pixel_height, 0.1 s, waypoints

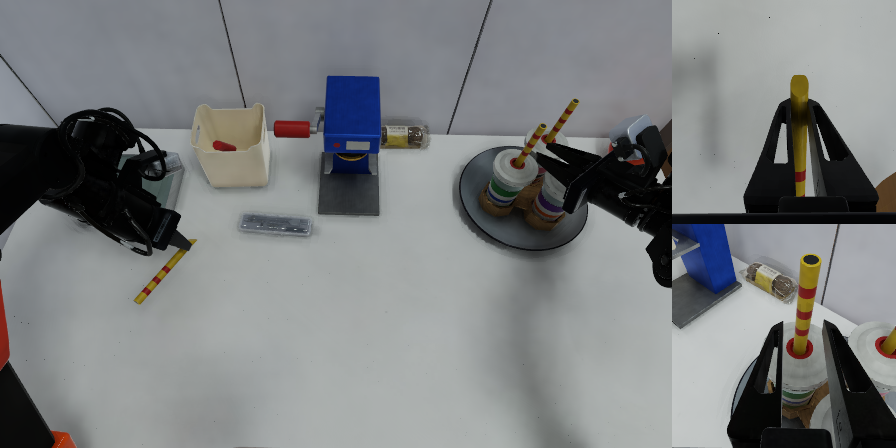R 306 479 398, -59 22 78, 80 -3 60, 24. L -229 566 294, 41 91 7, 85 -35 -40, 10. Camera 656, 0 86 50, 100 0 0

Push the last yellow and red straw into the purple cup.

R539174207501500500509 L239235121468465479490
